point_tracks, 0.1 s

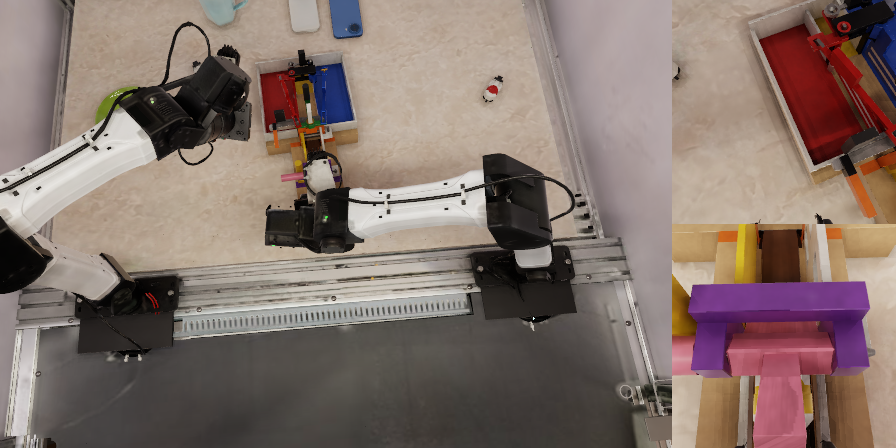R -27 -48 871, -9 -36 93, 99 -15 4, 33. L -184 -203 819, 11 -34 94, 98 17 -5, 28. Camera 912, 0 -28 -96
0: (326.6, 220.9, 0.759)
1: (308.7, 201.1, 0.870)
2: (335.8, 197.1, 0.872)
10: (211.1, 120.5, 0.707)
11: (248.0, 114.5, 0.818)
12: (222.6, 110.5, 0.821)

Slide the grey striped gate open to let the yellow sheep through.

0: (325.7, 219.2, 0.758)
1: (306.0, 200.9, 0.869)
2: (337.3, 196.3, 0.871)
10: (211.2, 120.5, 0.707)
11: (248.0, 114.5, 0.819)
12: (222.6, 110.5, 0.821)
